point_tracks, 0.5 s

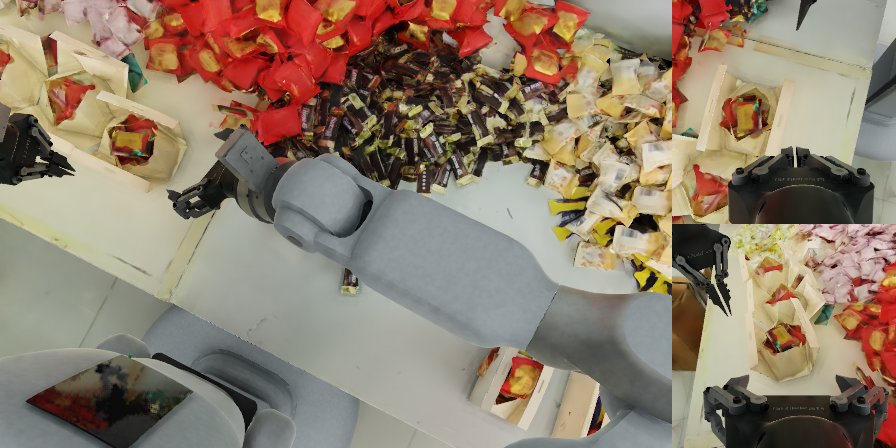R -204 -86 859, -63 -23 74, 58 -78 25, 101. L -376 -74 866, 25 20 95, -18 97 -15, 5. Camera 960, 0 -15 -99
0: (234.1, 177.7, 0.770)
1: (162.8, 195.5, 0.844)
2: (218.0, 130.5, 0.874)
10: (5.5, 144.6, 0.752)
11: (68.1, 180.0, 0.864)
12: (72.4, 163.2, 0.868)

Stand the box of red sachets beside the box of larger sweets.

0: (195.6, 141.8, 0.780)
1: (127.4, 173.4, 0.849)
2: (175.3, 105.5, 0.884)
10: (5.6, 144.3, 0.752)
11: (68.3, 179.5, 0.864)
12: (72.5, 163.3, 0.867)
